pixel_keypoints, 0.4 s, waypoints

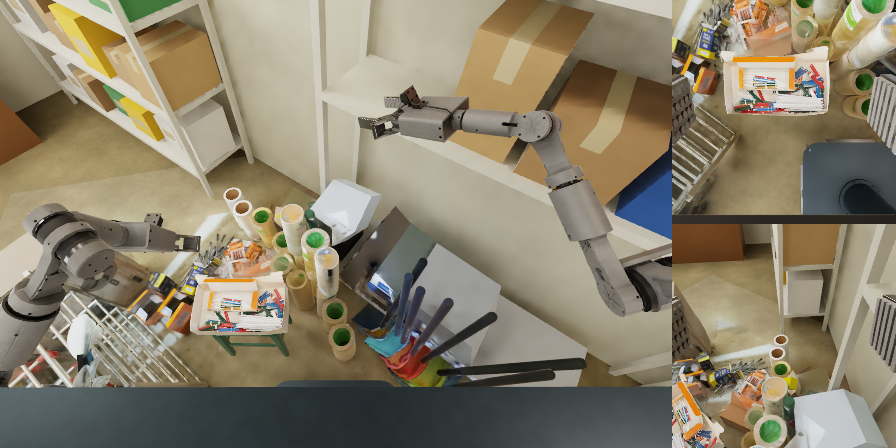R 81 -248 708, -70 -30 65, 66 -63 42, 81. L -353 51 712, 0 17 99, 100 0 0, 81. Base. Camera 1726, 0 -56 -83

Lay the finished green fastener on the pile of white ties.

R583340500522350500550317500 B513498491
